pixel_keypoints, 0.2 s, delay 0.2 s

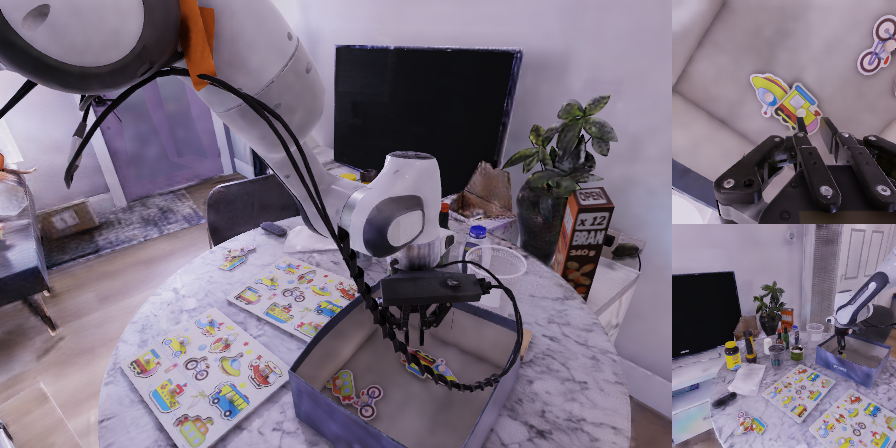R 144 210 699, 10 91 40, -99 7 8, 23. Camera 599, -6 -88 -48

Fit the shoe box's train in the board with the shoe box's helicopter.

R580588510590666515571668513
